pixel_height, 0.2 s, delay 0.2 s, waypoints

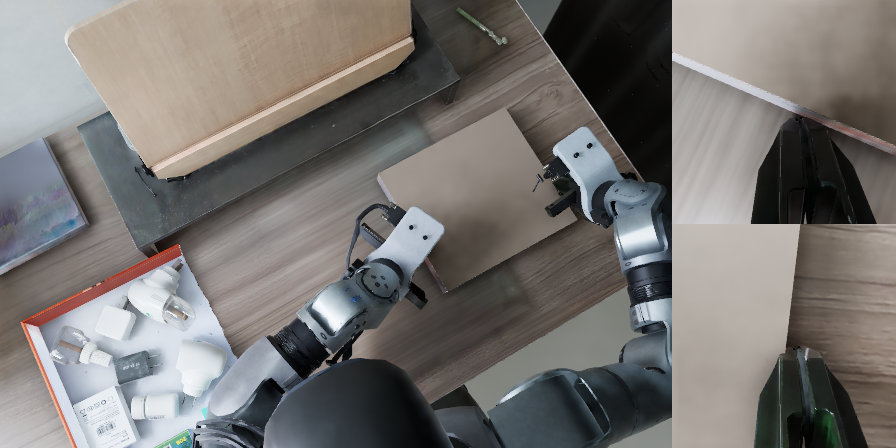R 298 953 296, -30 84 45, 83 0 56, 0. L 96 964 215, 37 76 53, 79 5 -61, 0. Camera 975, 0 97 25, 100 0 0

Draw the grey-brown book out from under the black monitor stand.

R580180021499504500500 L439239021501513493500
